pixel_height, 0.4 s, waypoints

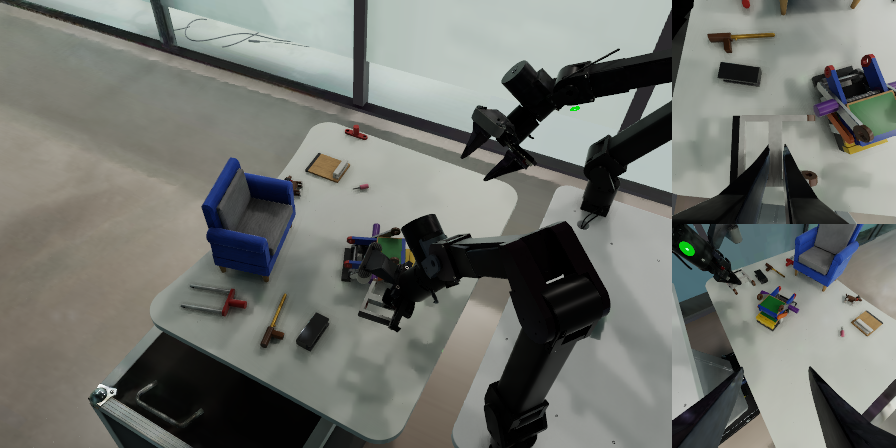R 283 840 905, -69 63 -35, -46 -1 89, 74. L 93 939 640, -44 87 22, 40 -3 92, 14. Camera 1024, 0 75 66, 100 0 0

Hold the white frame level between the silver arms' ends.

R482165188500496498500 L401301133497499502486
